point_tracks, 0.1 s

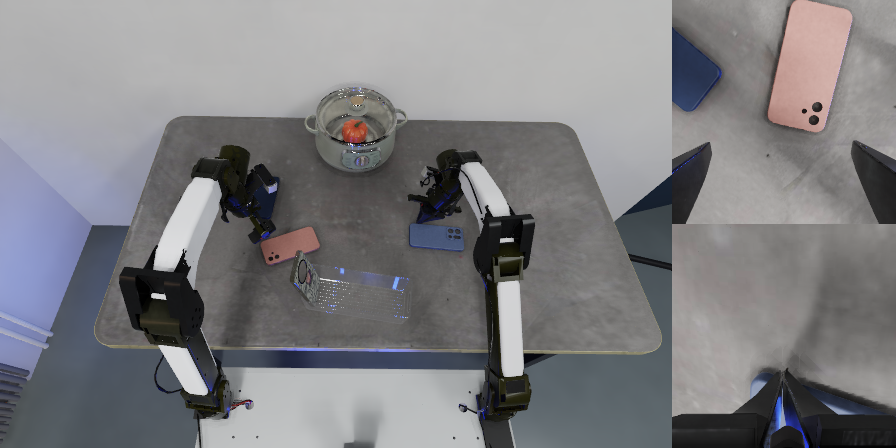R 235 -10 1068, -39 55 74, 92 21 33, 0. L -189 -7 902, 15 36 92, 57 73 -38, 87. Camera 925, 1 -52 -86
0: (445.1, 194.8, 0.979)
1: (416.3, 219.7, 1.065)
2: (422.3, 221.2, 1.071)
10: (237.1, 199.9, 0.792)
11: (267.9, 237.8, 0.882)
12: (246.0, 205.1, 0.923)

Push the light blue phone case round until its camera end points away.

0: (437.5, 199.6, 0.970)
1: (415.7, 228.8, 1.056)
2: (422.3, 229.7, 1.060)
10: (235.4, 194.7, 0.814)
11: (268.1, 229.1, 0.908)
12: (241.1, 200.7, 0.944)
